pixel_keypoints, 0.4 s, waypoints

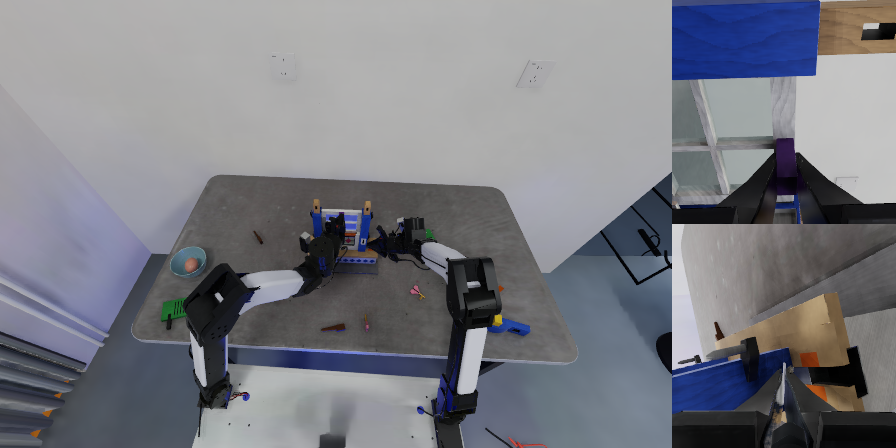R 115 74 979, -76 4 65, 46 74 49, 0. L 17 -17 851, 30 -73 61, 1 -64 -77, 11. Camera 890, 1 -64 -77

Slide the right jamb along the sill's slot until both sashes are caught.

R561532501529528500532534500 L493538500506489505505495495
